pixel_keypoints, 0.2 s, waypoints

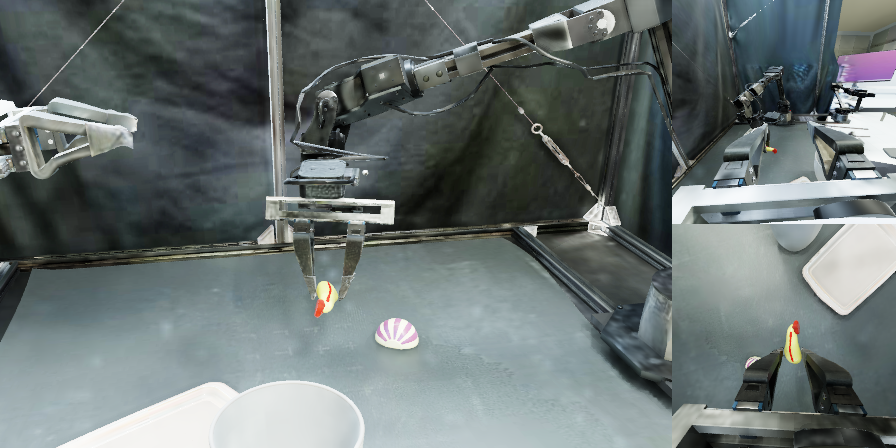R -11 78 765, -2 100 -6, -100 -2 9, 24. L -193 -84 584, 98 -17 11, 16 31 -94, 62. Camera 454, 0 -93 -37

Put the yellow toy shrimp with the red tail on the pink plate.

R452471439454632439437631437 L152392500
